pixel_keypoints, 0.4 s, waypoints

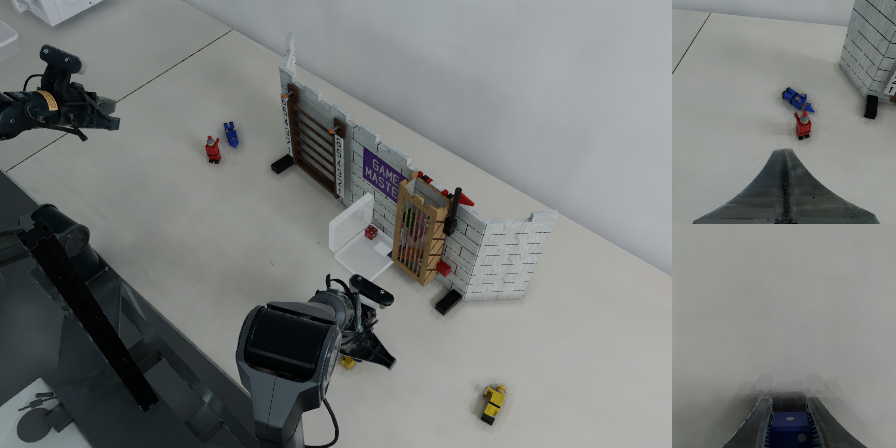R 39 218 1085, 17 42 89, 80 47 -37, 19. L -399 -207 1072, 39 -22 89, 88 38 -29, 0. Camera 1010, -1 -61 -79

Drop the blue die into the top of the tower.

R524555402537577412547587417 L219329500278327500269321500
